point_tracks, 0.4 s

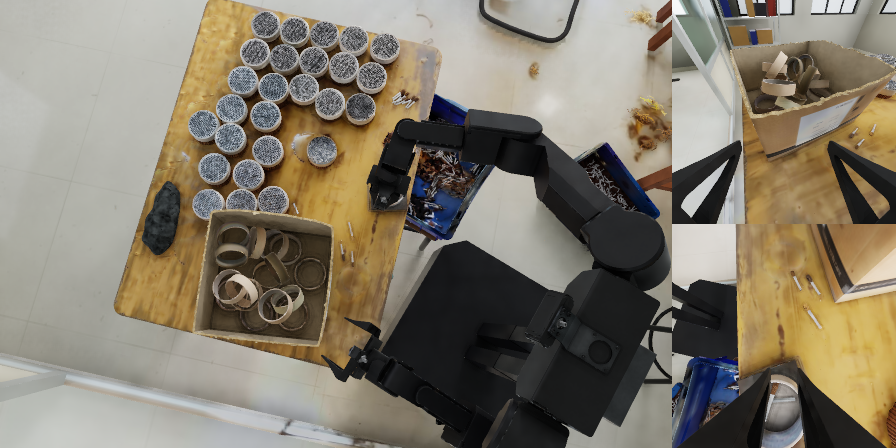R 117 -56 1376, -17 63 76, -94 -33 6, 29. L 4 273 1248, -79 -42 44, 53 -84 15, 99. Camera 1413, 0 -16 -99
0: (392.8, 170.1, 1.285)
1: (389.8, 205.8, 1.374)
2: (372.1, 199.6, 1.377)
10: (379.5, 366.6, 1.195)
11: (350.7, 317.4, 1.256)
12: (324.2, 361.2, 1.239)

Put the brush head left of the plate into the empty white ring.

0: (373.7, 178.2, 1.287)
1: (377.0, 211.9, 1.378)
2: (358.2, 209.1, 1.379)
10: (379.6, 365.9, 1.193)
11: (350.7, 316.7, 1.255)
12: (324.2, 360.5, 1.237)
